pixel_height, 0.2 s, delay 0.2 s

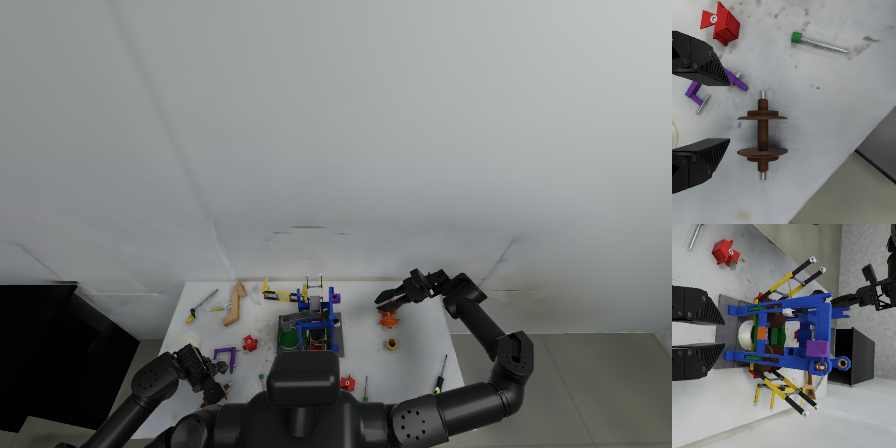R 189 1017 502, -81 57 -13, -16 0 99, 20. L -408 1124 272, -7 98 16, -75 5 -65, 61. Camera 1232, 2 74 67, 100 -2 0

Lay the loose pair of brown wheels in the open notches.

R380305215500500500501 L209383100498498503501
